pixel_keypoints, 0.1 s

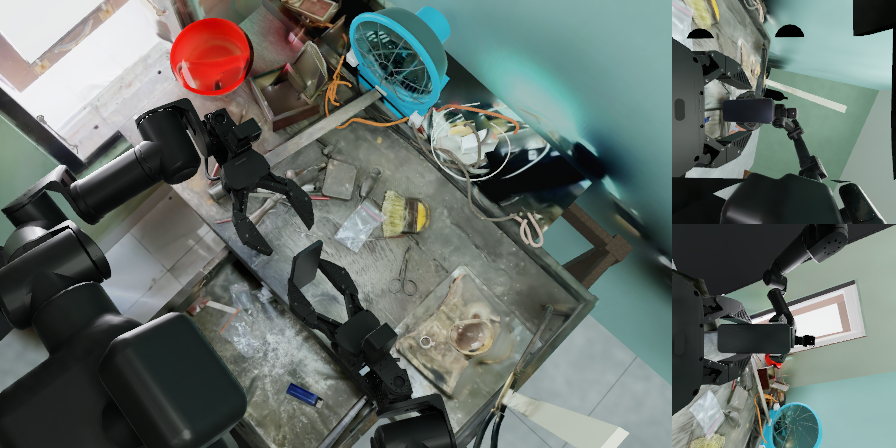R -55 89 1221, -62 -71 32, 77 -50 39, 61. L -77 30 1192, 59 80 -13, -77 50 -39, 84. Camera 1395, 0 -24 -97

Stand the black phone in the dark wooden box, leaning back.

R511651500461583507478566493 L422454497438558499482516496
